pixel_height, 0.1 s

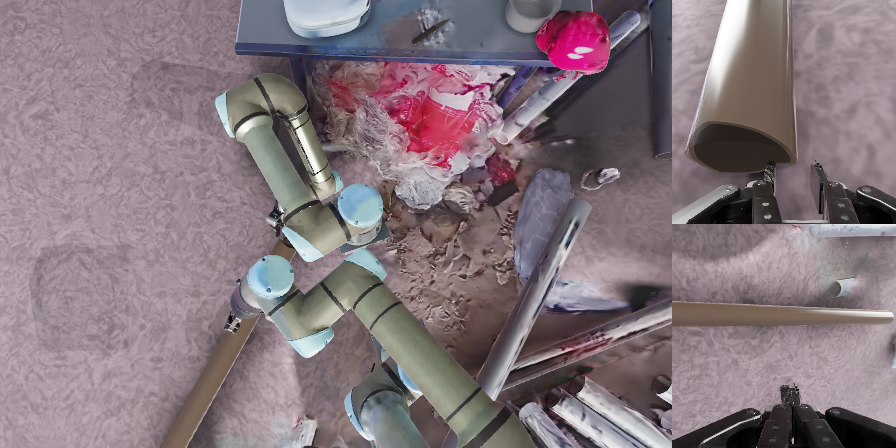R -244 977 -38, -43 87 -26, -32 -41 -85, 0. L -225 1624 254, -14 82 -56, -87 17 47, 32. Camera 1661, 0 98 18, 100 0 0

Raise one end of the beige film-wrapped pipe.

R235314684500500500499 L281238033500500500501
